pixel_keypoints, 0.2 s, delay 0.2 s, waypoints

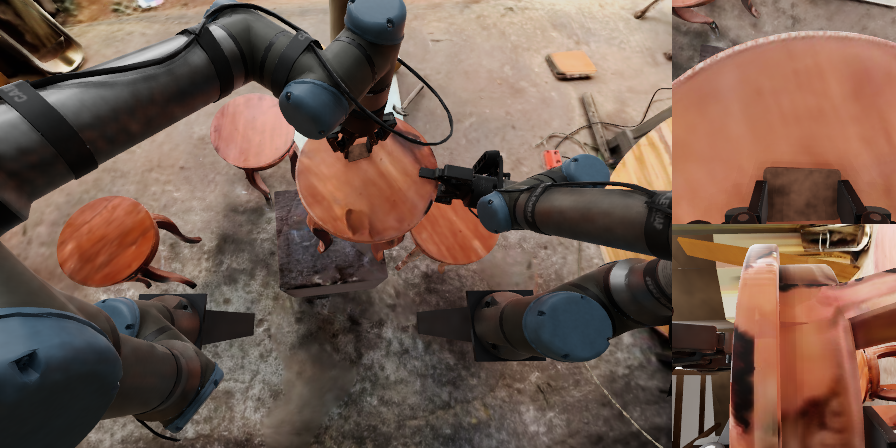R 183 -99 706, -98 -21 8, 1 30 95, 74. L 46 -159 676, -1 29 96, 96 -25 8, 48. Camera 1428, 0 -29 -96

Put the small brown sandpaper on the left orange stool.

R634451502583428529578442475 L528313421535369434510378436
